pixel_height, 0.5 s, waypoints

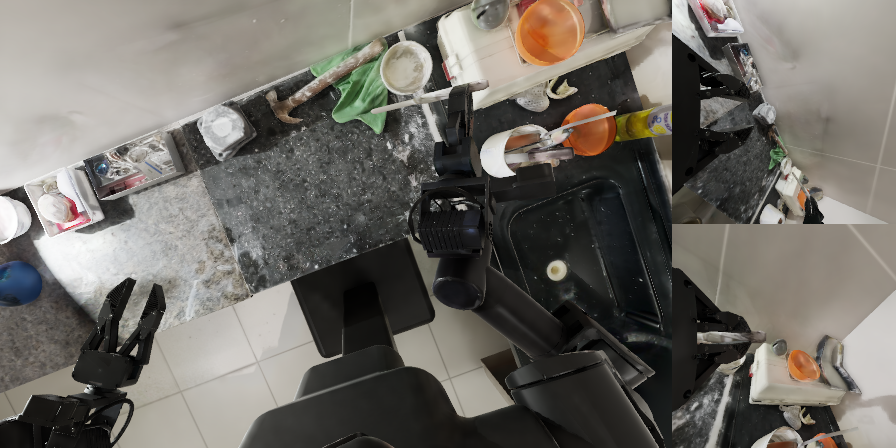R 199 611 158, 16 45 88, 50 73 -46, 13. L -358 590 -175, 19 45 87, 98 -1 -21, 43. Camera 880, -3 99 -10, 100 3 0

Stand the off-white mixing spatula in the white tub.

R540124281503517438487 L143287290500500500501
